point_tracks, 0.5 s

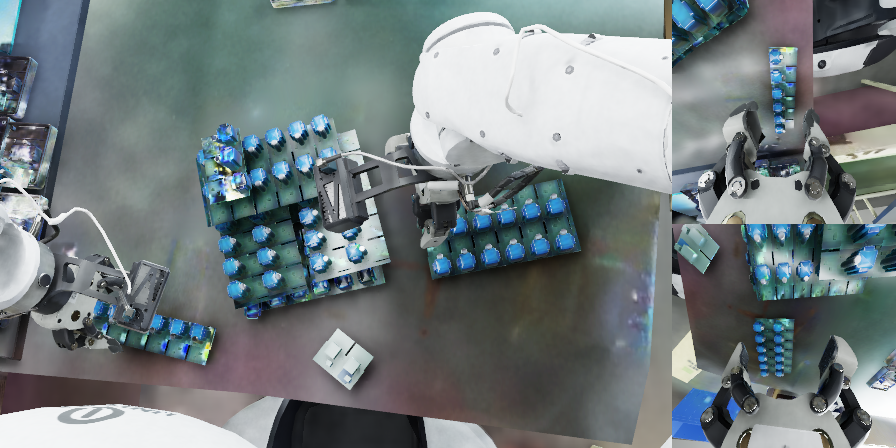R 91 -28 748, -9 31 95, -19 -94 29, 104. L -255 111 798, 37 38 85, -25 92 -30, 55. Camera 843, -17 -26 -95
0: (444.0, 155.1, 0.634)
1: (430.2, 251.7, 0.730)
2: (405.5, 148.4, 0.766)
10: (47.6, 287.4, 0.696)
11: (111.0, 348.2, 0.786)
12: (132.7, 287.5, 0.809)

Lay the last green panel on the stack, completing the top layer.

0: (504.9, 170.7, 0.634)
1: (480.2, 266.0, 0.729)
2: (454.2, 161.6, 0.766)
10: (47.6, 287.2, 0.696)
11: (111.1, 347.7, 0.786)
12: (132.6, 287.7, 0.809)
